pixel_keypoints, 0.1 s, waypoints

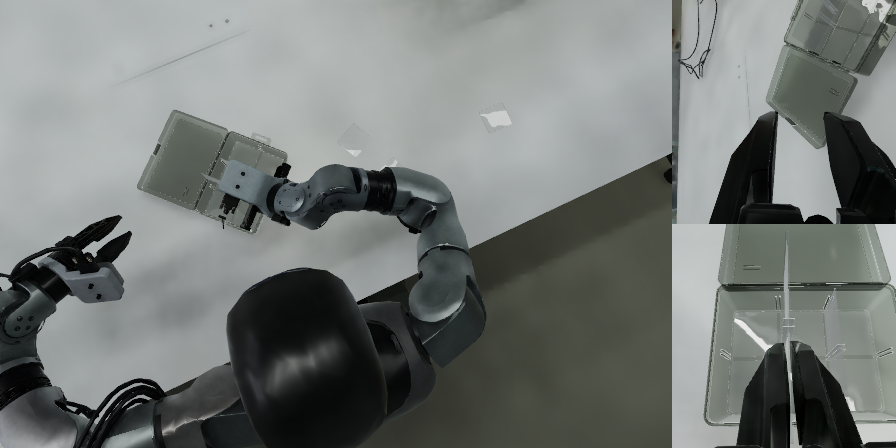R -158 -56 759, -69 -18 70, 37 -92 13, 2. L -316 8 663, 49 -61 63, 14 76 63, 26. Camera 846, 0 -12 -99

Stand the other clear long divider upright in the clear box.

R447472504401461503405447501 L214593499294528502278488497
